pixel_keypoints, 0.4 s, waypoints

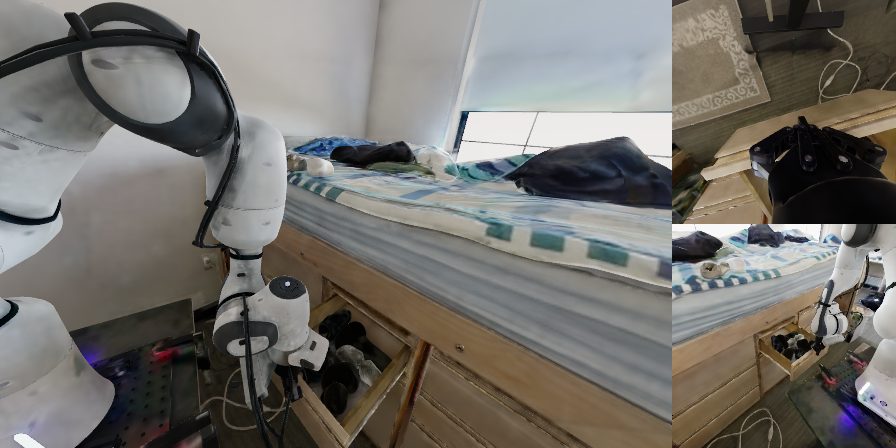R -121 430 578, -9 91 41, -46 -41 79, 0. Camera 120, 6 -92 -39

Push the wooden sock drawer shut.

R467696549471741555469731554
